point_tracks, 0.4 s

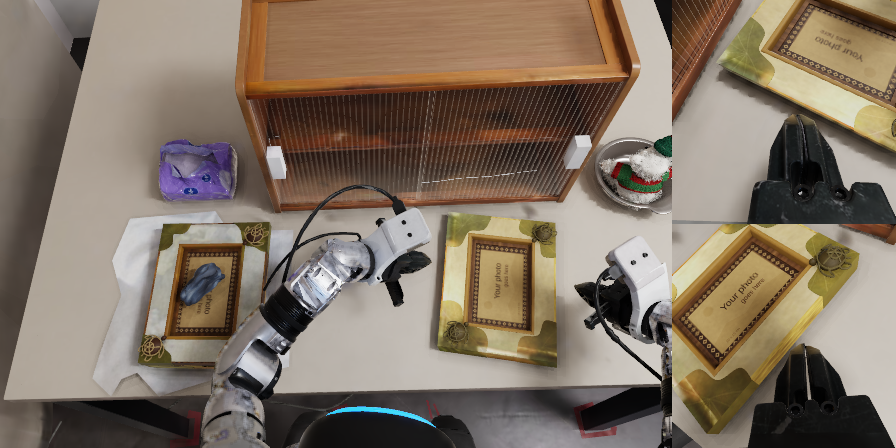R 351 94 827, -38 -20 90, 81 -54 23, 0. L 133 56 862, 80 4 60, 31 84 -45, 0. Camera 860, -6 -45 -89
0: (656.0, 319.3, 0.719)
1: (576.9, 293.8, 0.824)
2: (587.0, 286.0, 0.829)
10: (363.3, 261.7, 0.789)
11: (427.7, 267.4, 0.857)
12: (422.6, 255.8, 0.866)

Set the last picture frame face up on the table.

0: (649.9, 311.6, 0.725)
1: (574.3, 295.2, 0.835)
2: (584.0, 287.2, 0.839)
10: (373.3, 262.5, 0.787)
11: (430.3, 273.8, 0.864)
12: (425.5, 262.1, 0.873)
